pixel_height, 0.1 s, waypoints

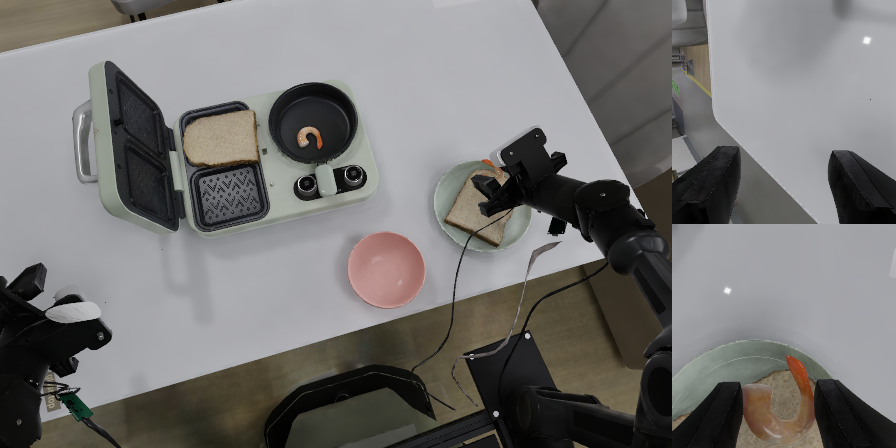R 262 667 304, -31 75 58, 83 -8 55, 38. L -387 567 87, -29 63 72, 22 77 -60, 49. Camera 763, -1 95 31, 100 1 0

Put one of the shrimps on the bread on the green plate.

R492181071493508507501 L048293196500500500501
